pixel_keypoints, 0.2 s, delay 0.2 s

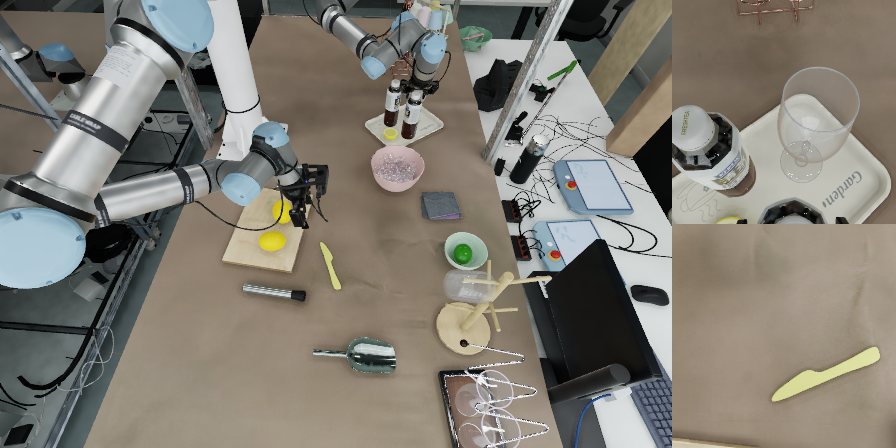R -83 -24 1025, 21 58 78, -9 81 -58, 88. L 312 -506 1365, 5 12 99, 100 7 -6, 61. Camera 1026, -1 -58 -82

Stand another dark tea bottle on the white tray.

R460448500475469498470508503 L590256446595285450569283451
